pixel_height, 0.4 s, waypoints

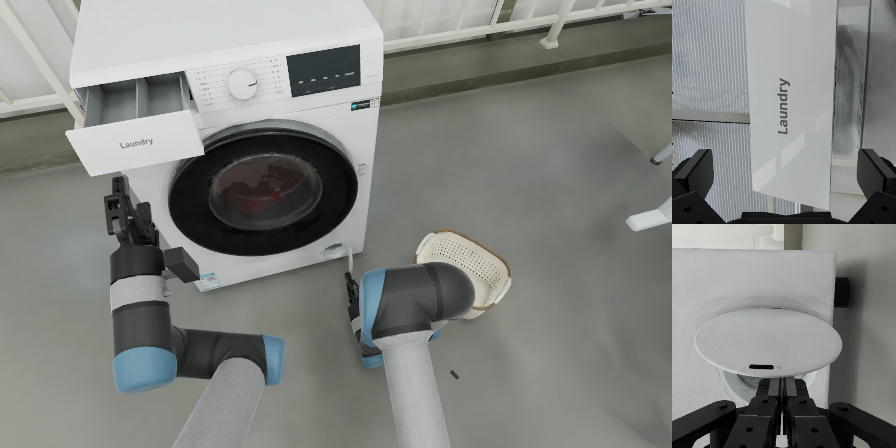R 42 1191 614, -27 0 96, 0 100 0, 1. L -333 490 405, -26 -21 94, -6 98 20, 85. Camera 1273, 0 82 58, 100 0 0

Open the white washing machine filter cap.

R359274080500500500526 L133194783500500500501
